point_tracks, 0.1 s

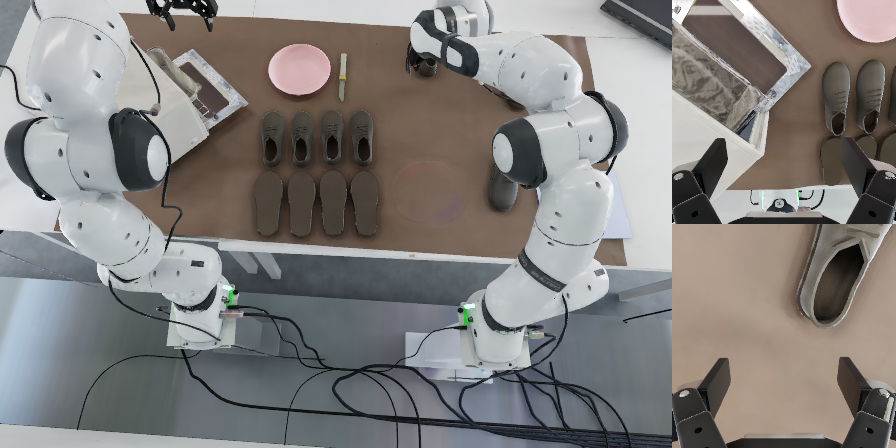R 275 -478 1210, -3 21 98, 93 -36 11, 81. L -342 -463 964, 3 41 91, 100 5 -5, 88. Camera 1085, 0 -33 -94
0: (438.9, 37.3, 1.093)
1: (412.6, 69.5, 1.205)
2: (443.1, 58.6, 1.215)
10: (172.3, -18.4, 0.854)
11: (214.7, 30.2, 0.961)
12: (170.3, 29.1, 0.967)

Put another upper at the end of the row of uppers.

0: (437.3, 29.1, 1.120)
1: (410.6, 57.9, 1.235)
2: (443.0, 53.8, 1.241)
10: (172.3, -18.4, 0.854)
11: (214.7, 30.2, 0.961)
12: (170.2, 29.1, 0.967)
